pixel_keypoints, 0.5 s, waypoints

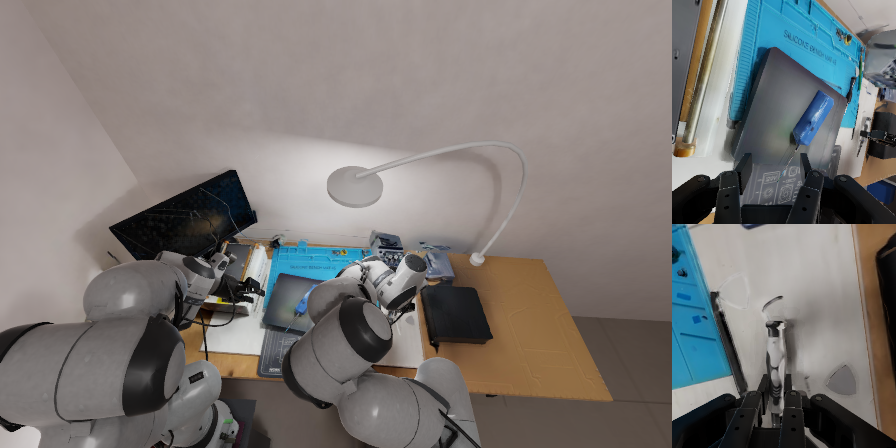R 220 339 1116, -4 64 76, 97 22 -14, 18. L -277 253 1007, 58 43 69, 79 -50 -35, 54. Camera 1086, 3 -65 -76

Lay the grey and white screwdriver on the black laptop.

R545598459538619461542621463 L393594500430600498413615502
